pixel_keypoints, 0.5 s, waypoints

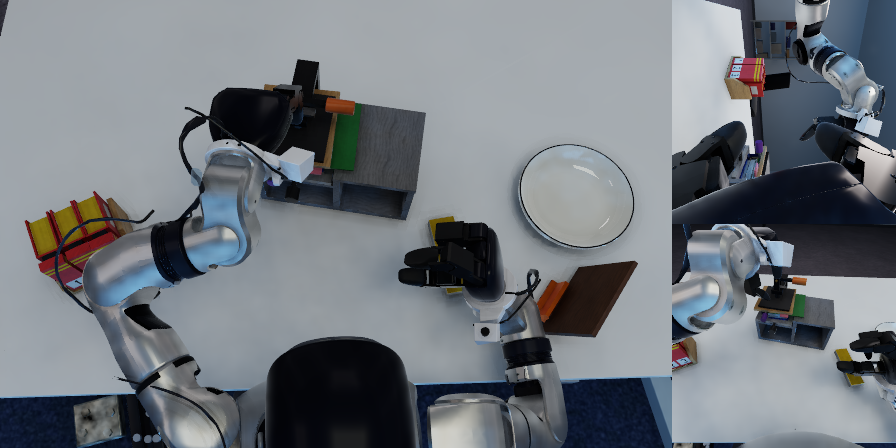R 91 53 690, -100 -5 3, -1 -36 -93, 55, tips -15 50 131, -17 115 128, -49 43 59. L -62 -102 694, 24 11 96, 32 -95 3, 52, tips 11 51 128, 12 113 136, 46 40 57. Camera 849, 0 -36 -93

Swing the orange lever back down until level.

R670574501570576503578549496t500501500i500499500 L392355487446348487425439489t500500500i500500500
